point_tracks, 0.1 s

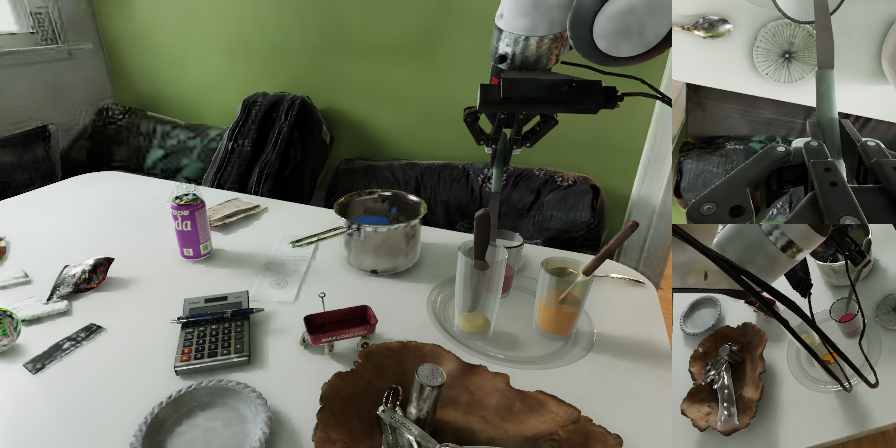R 263 -106 701, 9 68 73, -97 -9 21, 19. Camera 428, -3 -90 -43
0: (515.2, 90.7, 0.614)
1: (512.6, 158.8, 0.697)
2: (487.3, 157.5, 0.705)

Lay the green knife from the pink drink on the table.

0: (547.1, 35.8, 0.578)
1: (535.9, 114.4, 0.662)
2: (521.8, 114.3, 0.667)
